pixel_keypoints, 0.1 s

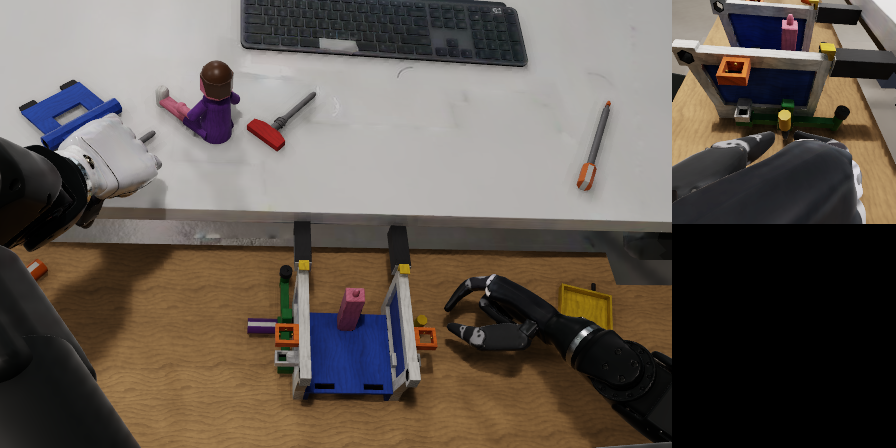R 138 115 904, -93 22 29, -4 -85 52, 17, tips -22 95 166, -23 135 174, -27 102 120, -46 104 116, -64 103 111. L -246 -32 833, -33 31 89, 62 -64 45, 83, tips -7 70 167, -8 166 175, 7 99 121, 26 105 118, 44 109 116. Camera 713, 14 -57 -81

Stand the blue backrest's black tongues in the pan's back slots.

R711612500614665498610615502t500501500i500500500 L296367513315381512241463508t500500500i500500500m500500500l500500500
